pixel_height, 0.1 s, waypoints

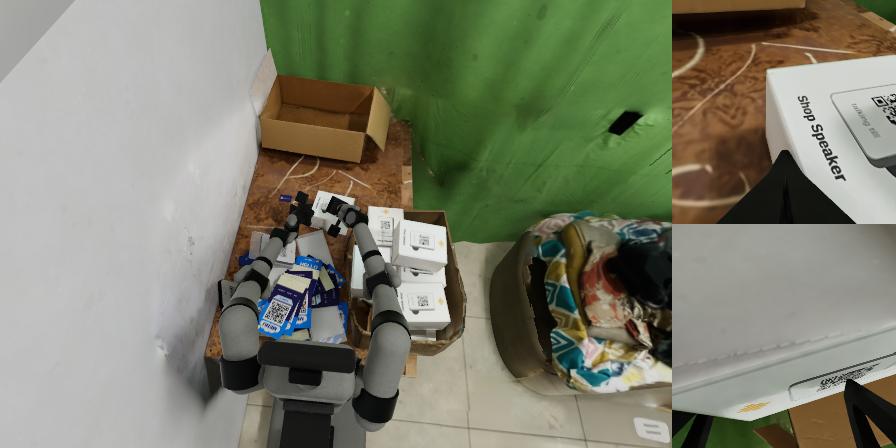R 56 1203 794, -1 79 62, -90 -27 33, 81. L -70 1220 816, 51 38 77, 85 -8 -52, 0. Camera 1298, 2 86 51, 100 -2 0

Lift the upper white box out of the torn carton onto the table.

R343209099501499500499 L311207080500501500500
